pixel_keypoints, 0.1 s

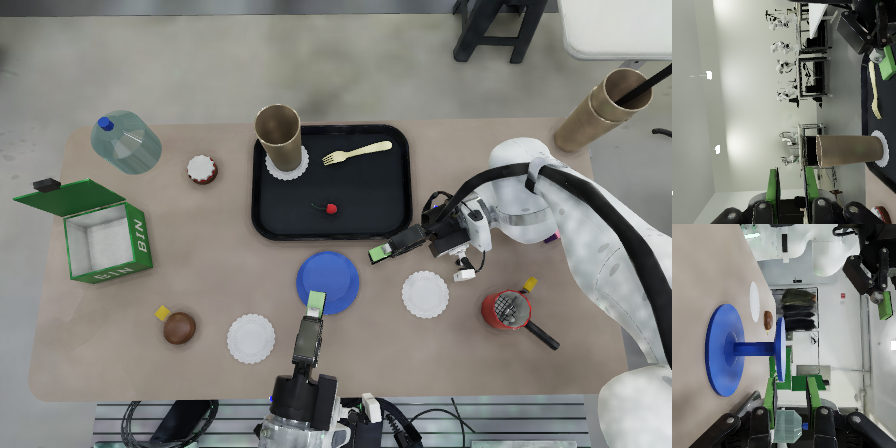R 76 60 789, -91 41 -6, -4 -24 -97, 30. L -28 114 622, 18 -95 25, 0 26 97, 24. Camera 875, -1 -25 -97

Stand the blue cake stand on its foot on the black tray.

R590511504535553500535547508 L465738499482616499480612499
